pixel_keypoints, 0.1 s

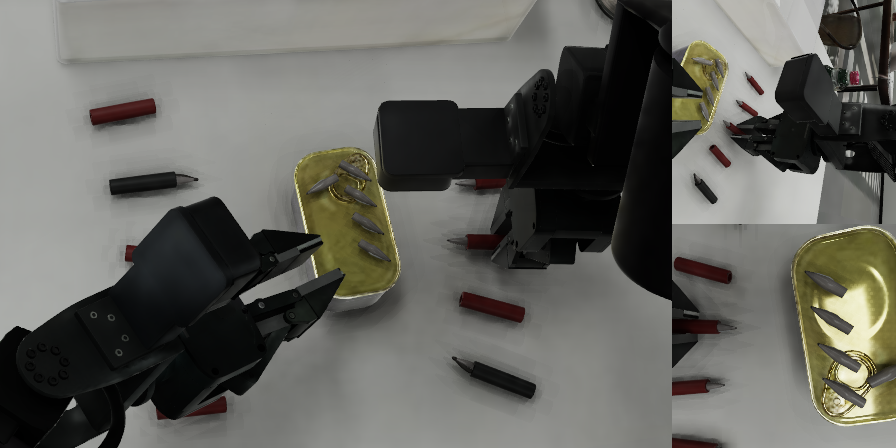R 123 10 922, -17 35 92, -4 -94 34, 11. L -19 30 805, 66 -29 69, 55 81 -19, 17. Camera 856, 17 -34 -93

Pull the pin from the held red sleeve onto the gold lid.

R762397472687519477683476472 L339667501508608500470522501
